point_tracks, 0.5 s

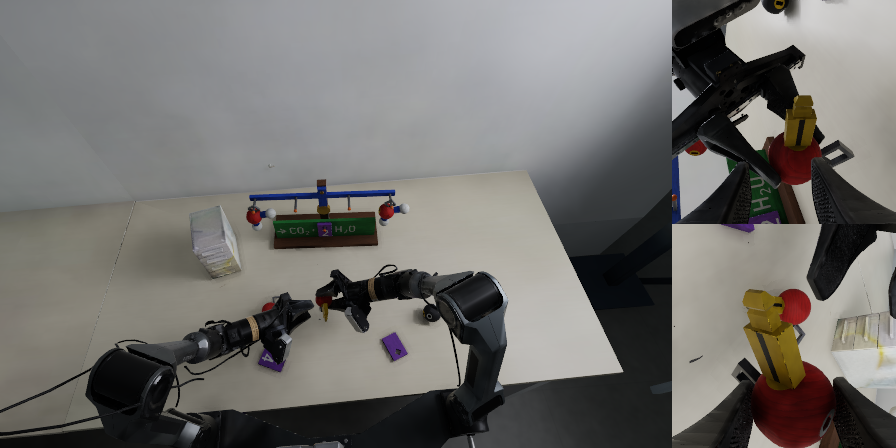R -27 197 936, -86 25 44, -46 -74 -49, 45. L -73 214 880, 82 -17 54, -23 77 59, 35. Camera 983, -3 -56 -83
0: (366.8, 291.5, 0.883)
1: (331.4, 306.8, 0.952)
2: (319.5, 290.8, 0.920)
10: (260.9, 326.5, 0.815)
11: (304.4, 317.6, 0.896)
12: (308.6, 303.7, 0.864)

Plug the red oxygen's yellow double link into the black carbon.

0: (368.6, 294.7, 0.877)
1: (328.0, 306.7, 0.928)
2: (324.4, 301.6, 0.918)
10: (261.1, 333.1, 0.810)
11: (305.8, 326.8, 0.888)
12: (310.5, 313.3, 0.857)
